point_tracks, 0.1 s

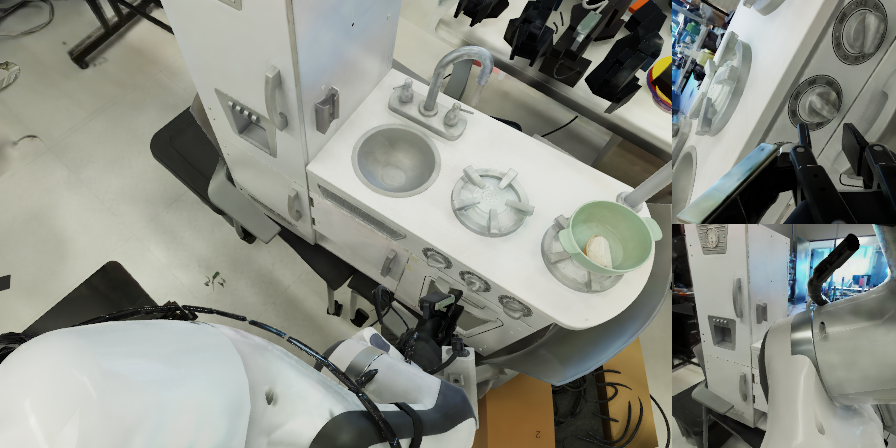R 197 130 711, 60 -49 63, 21 86 46, 30. Camera 937, 0 -42 -91
0: (420.9, 351.5, 0.635)
1: (454.4, 290.5, 0.700)
2: (456.9, 314.3, 0.723)

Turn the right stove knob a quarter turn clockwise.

0: (415.4, 353.9, 0.631)
1: (449.4, 291.9, 0.695)
2: (452.2, 315.3, 0.718)
